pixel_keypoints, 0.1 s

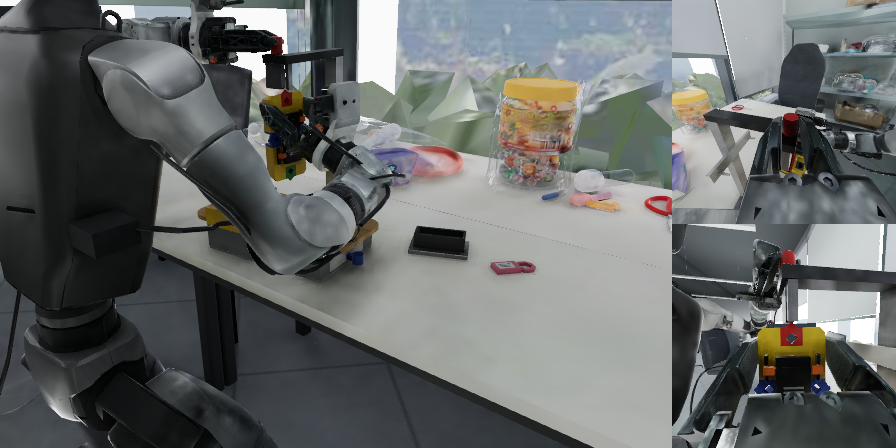R -73 -166 762, -67 -65 37, 66 -28 70, 64. L -85 -246 736, 95 11 -29, -31 35 -88, 17. Camera 359, 0 -92 -38

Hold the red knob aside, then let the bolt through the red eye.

R505385495436312514458307477 L360226500432230503442227497
